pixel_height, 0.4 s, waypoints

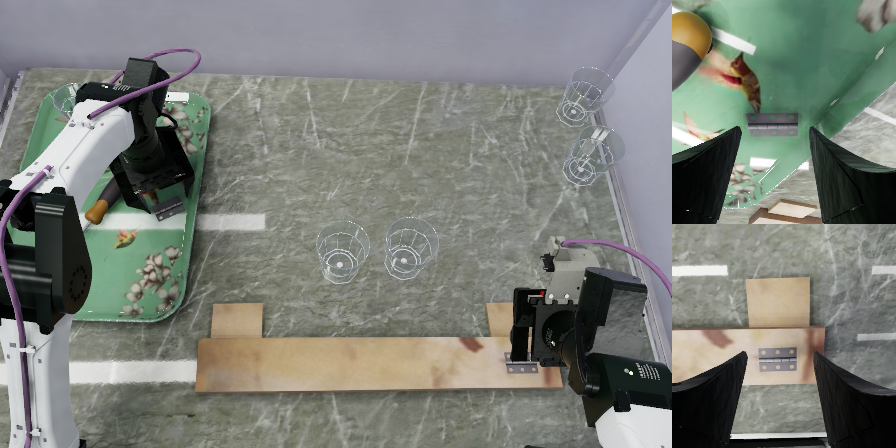R 334 770 217, 3 81 59, 100 -4 1, 61. L -244 827 459, -7 98 16, 89 -1 46, 62. Camera 856, 5 89 45, 100 -6 0

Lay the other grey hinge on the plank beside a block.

R542327109513500498501 L165204013497498500501
